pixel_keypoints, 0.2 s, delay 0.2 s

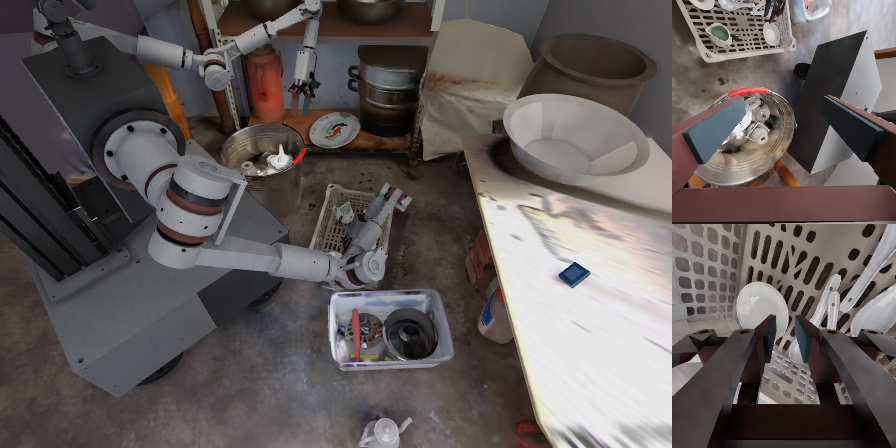R 45 105 1321, -32 65 68, 92 6 38, 22. L -122 -361 1216, -18 94 28, -34 21 -92, 78. Camera 1166, 0 -64 -77

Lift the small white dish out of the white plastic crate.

R523516512507547513515548510 L469282500457337500470340500
